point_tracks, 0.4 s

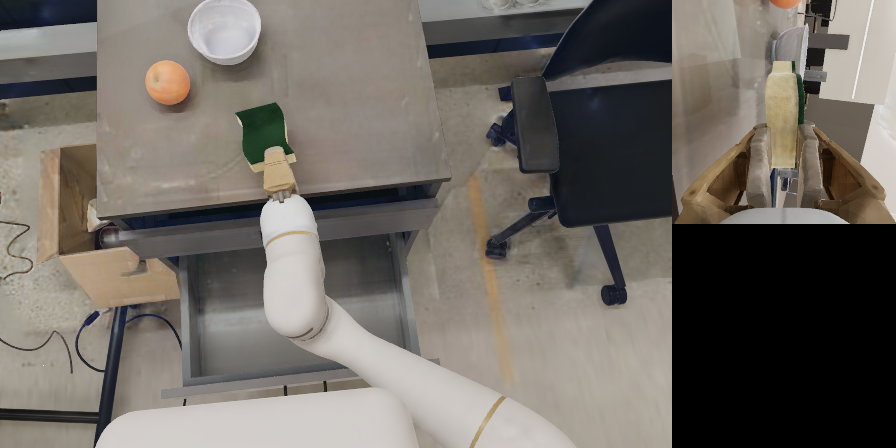R -95 -100 917, -21 -85 48, -9 -47 -88, 17. Camera 929, 0 -30 -95
0: (288.9, 225.6, 0.860)
1: (278.1, 167.2, 0.933)
2: (273.8, 154.1, 0.901)

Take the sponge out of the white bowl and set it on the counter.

0: (292.8, 260.2, 0.877)
1: (282.3, 193.2, 0.934)
2: (280.6, 187.6, 0.915)
